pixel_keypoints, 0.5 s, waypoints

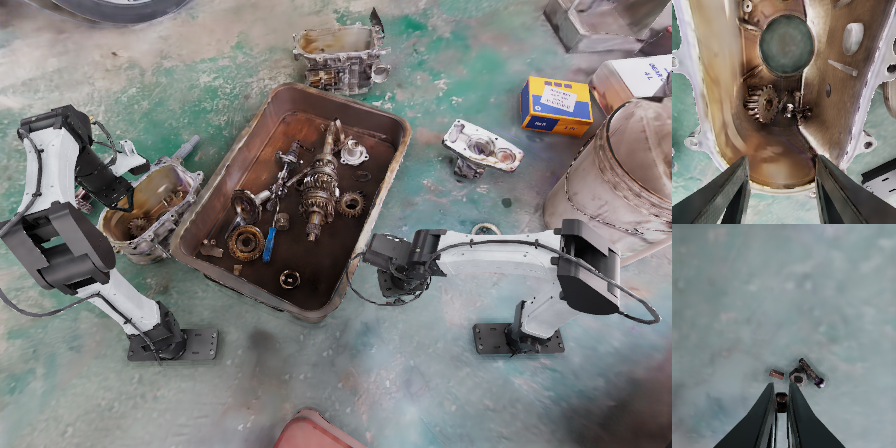R 137 153 901, -10 41 90, 98 -12 16, 10. L -493 -50 876, 1 47 88, 82 50 -27, 44. Camera 928, 0 -47 -88

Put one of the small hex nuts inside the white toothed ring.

R641506544618531545626536537 L258422500296477501279459499
